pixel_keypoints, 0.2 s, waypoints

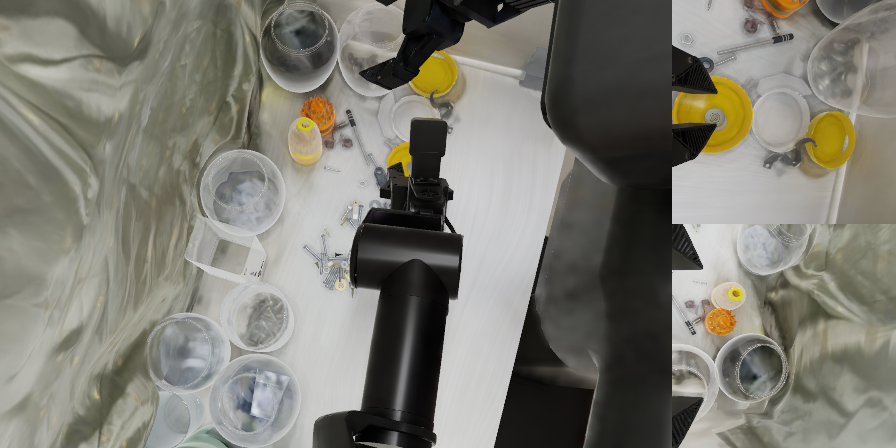R 41 -243 851, -55 6 83, 16 -97 18, 103. L 120 -84 1035, 3 -36 93, 100 4 -1, 27. Camera 1049, 0 -21 -98

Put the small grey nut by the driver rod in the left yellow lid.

L560467497567435499542433498
